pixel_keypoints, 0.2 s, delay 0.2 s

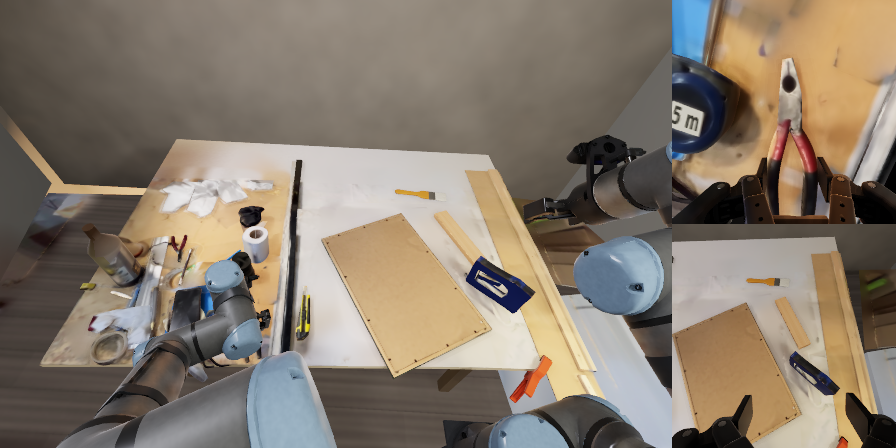R 434 -8 651, 1 22 98, 100 4 -2, 88. L -244 314 894, -2 67 74, 94 -23 24, 51. Camera 899, 3 -66 -75

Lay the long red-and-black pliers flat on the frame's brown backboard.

L403627467418655465407660476
